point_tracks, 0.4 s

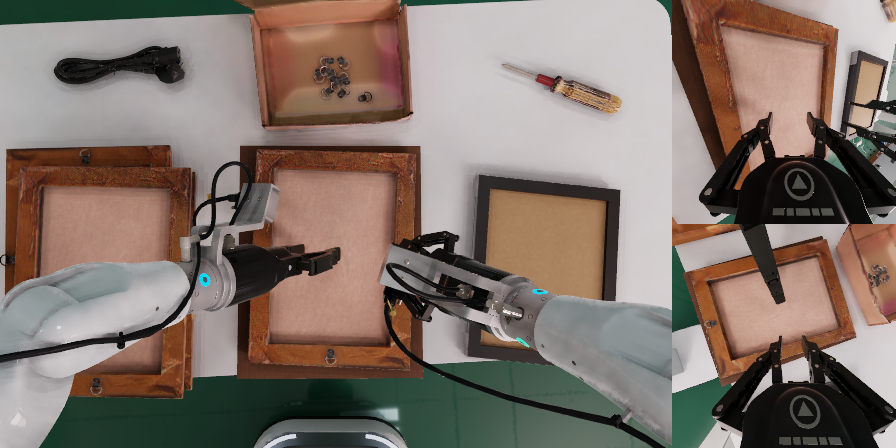R 87 52 764, -42 -15 90, 32 -95 -2, 35. L -27 44 804, 49 -9 87, 87 5 -49, 60. Camera 856, 1 -7 -100
0: (445.1, 280.0, 0.656)
1: (389.7, 277.2, 0.764)
2: (401.6, 241.8, 0.763)
10: (271.9, 264.8, 0.700)
11: (341.1, 254.6, 0.784)
12: (296.6, 250.6, 0.824)

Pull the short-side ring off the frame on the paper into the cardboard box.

0: (402.1, 323.1, 0.652)
1: (370.0, 334.1, 0.765)
2: (365.0, 292.7, 0.767)
10: (270.4, 266.9, 0.705)
11: (338.4, 257.0, 0.791)
12: (294.2, 253.1, 0.829)
